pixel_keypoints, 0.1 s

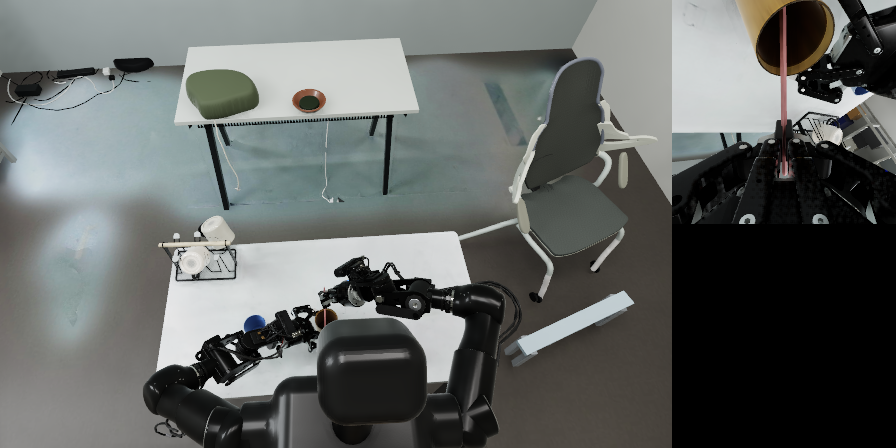R -40 213 1219, -61 16 77, -70 35 -62, 5. L -24 304 1261, 81 -12 57, 45 75 -49, 71. Camera 1308, 0 -54 -84

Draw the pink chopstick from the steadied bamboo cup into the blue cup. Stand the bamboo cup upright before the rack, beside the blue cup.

R516590465490589463486594467 L459661500496655509488635493
